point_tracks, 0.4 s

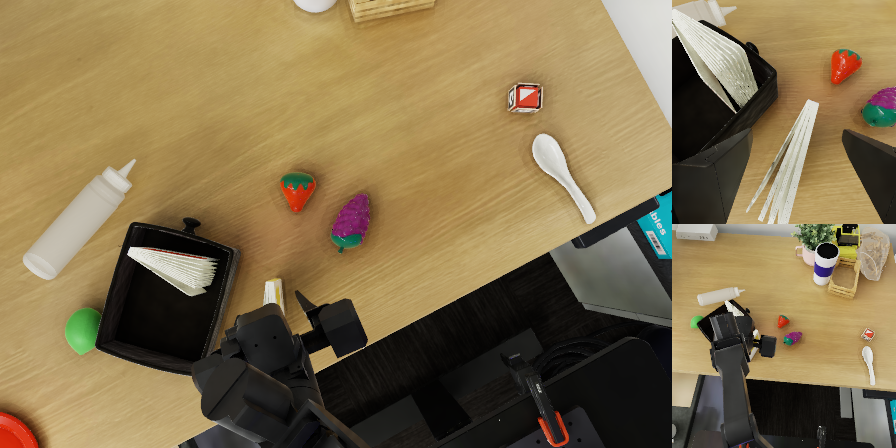R -77 104 750, -25 -55 80, 92 -39 2, 70. Camera 858, 0 -5 -100
0: (290.2, 388.9, 0.653)
1: (235.6, 327.1, 0.749)
2: (305.8, 297.3, 0.750)

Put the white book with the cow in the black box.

0: (288.3, 382.1, 0.663)
1: (235.0, 321.8, 0.759)
2: (304.0, 292.7, 0.760)
